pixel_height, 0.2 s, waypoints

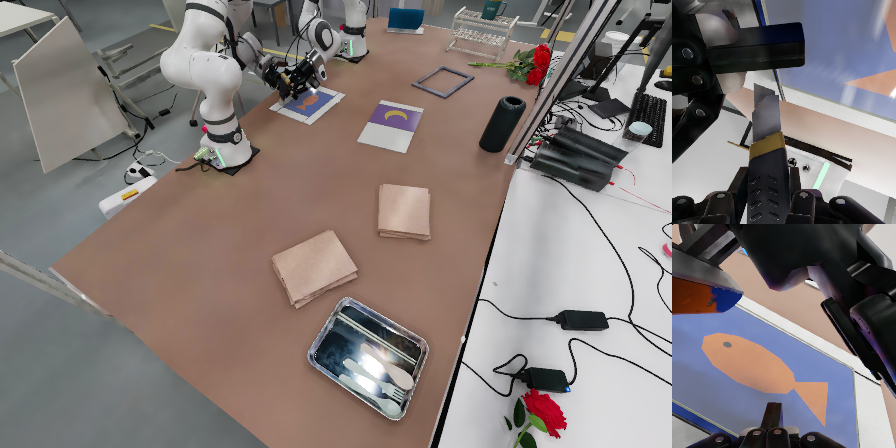R -210 743 1329, 76 40 -52, -31 -48 -82, 0. L -246 682 1259, -68 40 -62, 73 37 -57, 33. Camera 767, -1 80 59, 100 1 0

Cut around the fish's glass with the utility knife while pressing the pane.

R296099008506496498500 L285093083500500500467
